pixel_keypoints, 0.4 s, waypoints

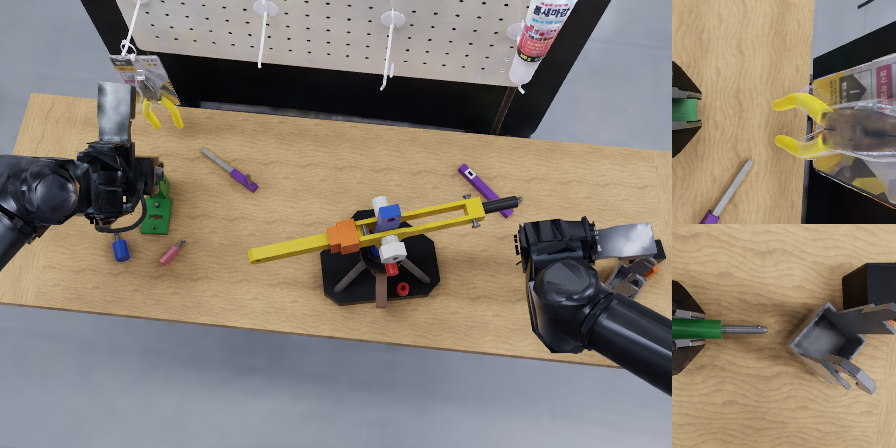R 339 90 1067, 26 33 91, 5 93 -36, 15. L -295 -85 1061, 1 -15 99, 100 3 -1, 16. Camera 1164, 0 -36 -93

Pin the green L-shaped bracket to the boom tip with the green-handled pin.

R717551496714575494715593499 L288426496319418497306418496
